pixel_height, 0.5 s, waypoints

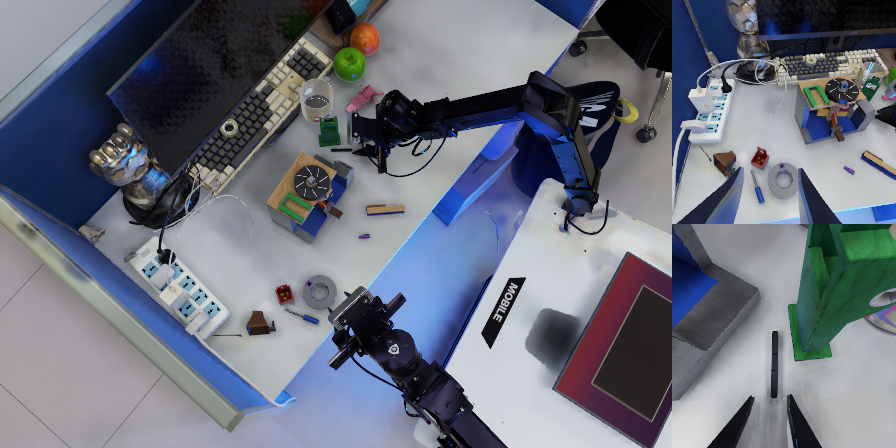R 50 1312 558, -70 71 -1, -1 0 100, 21. L 7 1040 145, -61 44 66, 73 -1 68, 36. Camera 1332, 0 96 27, 100 0 0

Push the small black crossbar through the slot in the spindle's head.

R352150012500499501499 L341305291500500500501
